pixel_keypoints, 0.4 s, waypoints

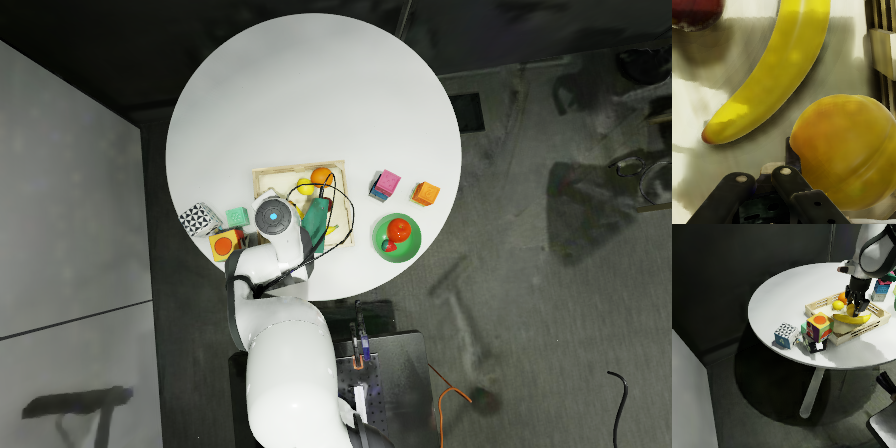R -133 21 914, -4 10 99, -12 99 -11, 54. Camera 1020, 1 -10 -100

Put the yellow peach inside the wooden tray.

R434499532441497526442513531
